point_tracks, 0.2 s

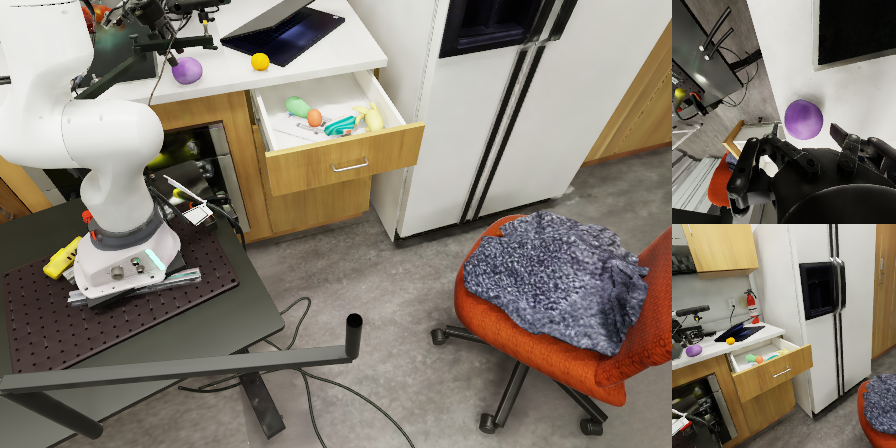R -450 -472 1180, 32 65 69, -11 -70 71, 87. Camera 829, 0 -63 -78
0: (152.6, 17.8, 1.098)
1: (175.8, 67.4, 1.142)
2: (181.9, 52.0, 1.218)

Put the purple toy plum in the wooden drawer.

0: (159.0, 26.7, 1.119)
1: (182.1, 74.8, 1.163)
2: (186.6, 59.9, 1.240)
